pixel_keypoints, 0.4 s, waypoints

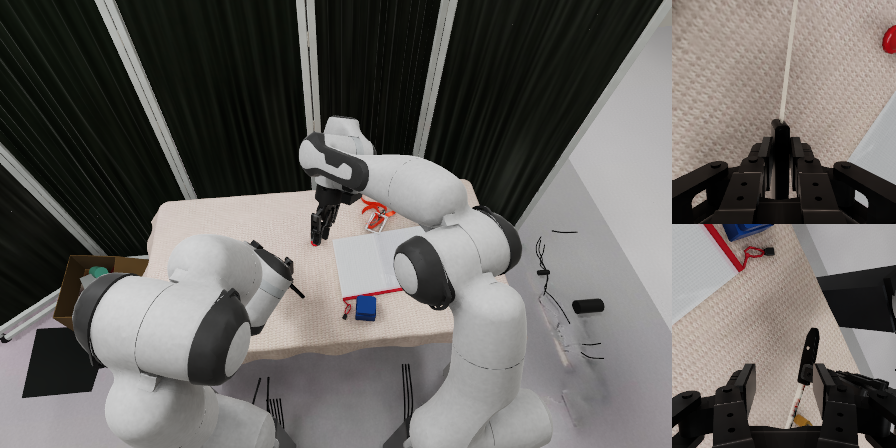R -41 34 1125, -18 90 39, -41 29 -87, 40. L -143 168 1162, 31 32 90, 63 -77 6, 13. Camera 1156, 0 -56 -83

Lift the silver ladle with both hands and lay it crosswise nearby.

R476453546471508535459513529 L429581496453579495449588499
